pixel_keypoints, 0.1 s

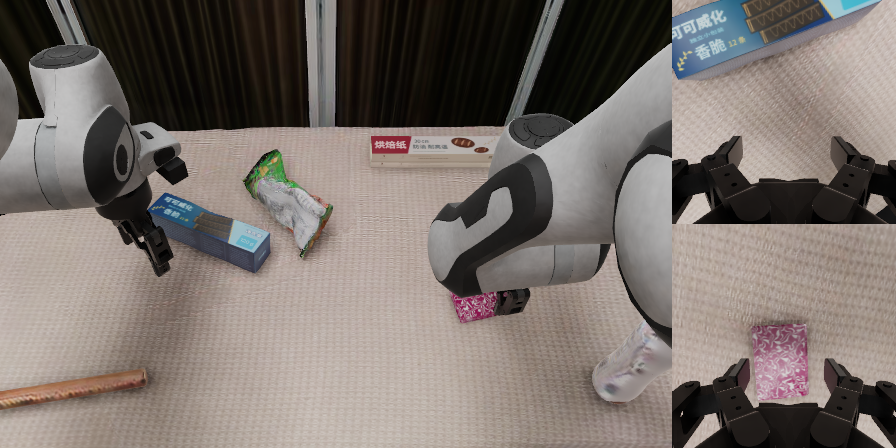R 235 93 875, 6 58 81, 18 79 -58, 67. L -280 42 860, 2 67 74, 70 52 -49, 78. Camera 821, 0 -58 -82

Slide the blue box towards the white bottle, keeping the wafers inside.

R669524509638552509661630509 L309430520336551511321488521
